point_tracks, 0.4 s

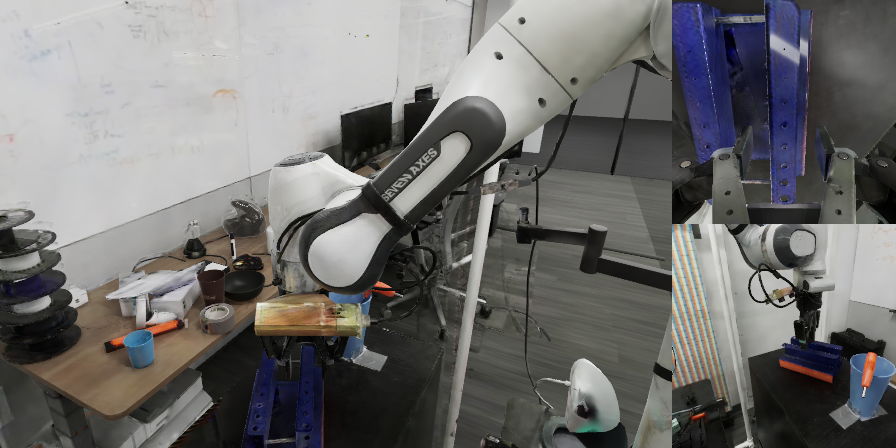R -47 235 684, 0 93 38, 100 -1 2, 51. Camera 581, 0 -93 -37
0: (304.2, 306.8, 0.639)
1: (284.0, 371.6, 0.683)
2: (328.7, 370.7, 0.685)

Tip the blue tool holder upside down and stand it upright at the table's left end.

0: (303.7, 325.0, 0.652)
1: (284.0, 387.4, 0.696)
2: (327.4, 386.6, 0.698)
